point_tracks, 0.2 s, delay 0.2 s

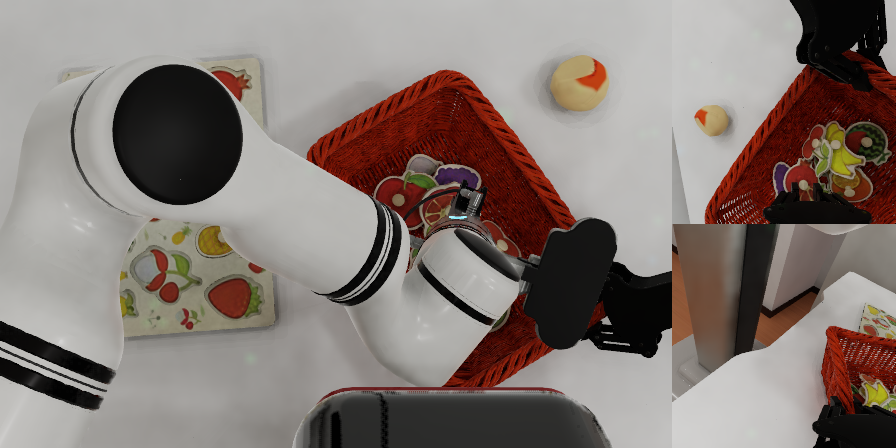R 226 94 763, -71 30 64, -51 -85 -16, 14. L 118 -6 794, 11 -20 97, -32 92 22, 21. Camera 851, -2 -17 -99
0: (700.9, 292.1, 0.686)
1: (582.8, 338.2, 0.765)
2: (566.3, 308.6, 0.760)
10: (460.4, 244.7, 0.677)
11: (448.6, 236.5, 0.798)
12: (463.3, 198.6, 0.789)

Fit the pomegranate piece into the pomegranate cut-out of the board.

0: (700.9, 292.1, 0.686)
1: (581.9, 336.4, 0.765)
2: (567.2, 310.1, 0.760)
10: (460.8, 241.2, 0.689)
11: (449.0, 234.2, 0.810)
12: (462.8, 197.6, 0.802)
